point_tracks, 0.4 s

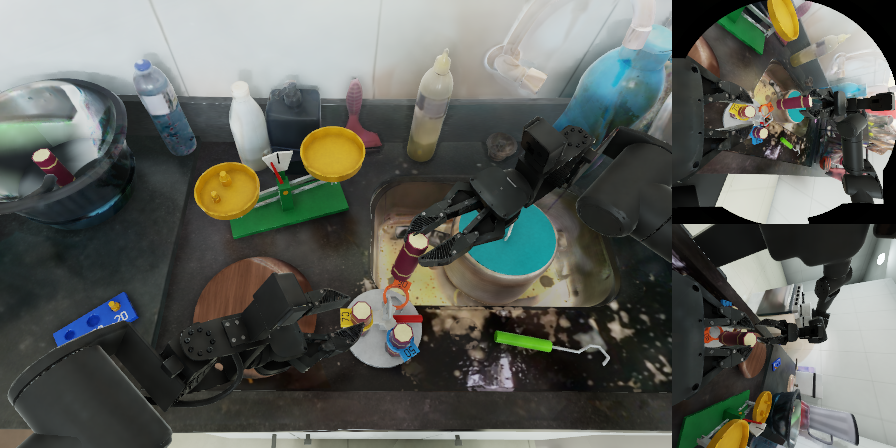R 114 30 581, -84 54 -2, -49 -75 44, 31. L 17 133 595, 72 -5 69, 46 77 -44, 41. Camera 691, 0 -50 -87
0: (486.5, 200.1, 0.583)
1: (426.6, 259.5, 0.570)
2: (406.0, 231.7, 0.592)
10: (280.6, 334.8, 0.512)
11: (358.2, 334.1, 0.581)
12: (338.1, 297.6, 0.608)

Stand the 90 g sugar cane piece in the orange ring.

0: (476.7, 223.5, 0.609)
1: (415.7, 275.2, 0.599)
2: (407.4, 264.7, 0.607)
10: (280.6, 334.9, 0.512)
11: (358.2, 334.4, 0.581)
12: (338.0, 297.6, 0.608)
